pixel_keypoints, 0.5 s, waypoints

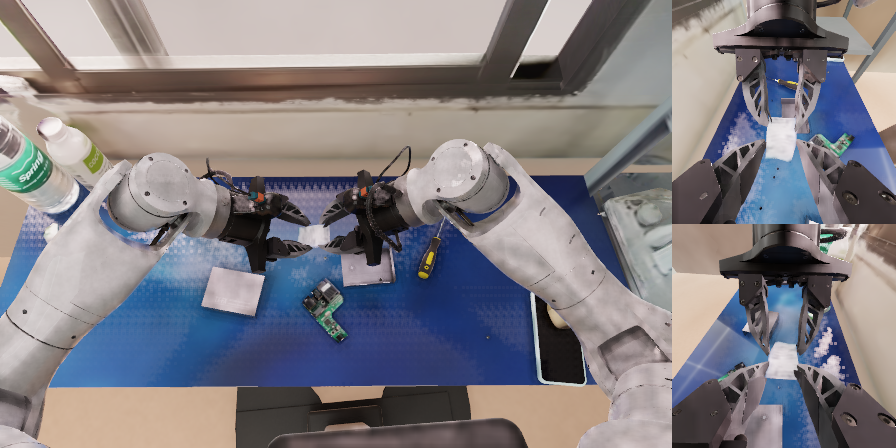R -13 16 727, -76 29 59, -7 -93 36, 36. L -52 18 727, 71 21 67, 7 93 -37, 36. Camera 794, 0 -37 -93

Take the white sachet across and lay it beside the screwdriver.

R552481500493533504491497497 L406494499469550494468487503
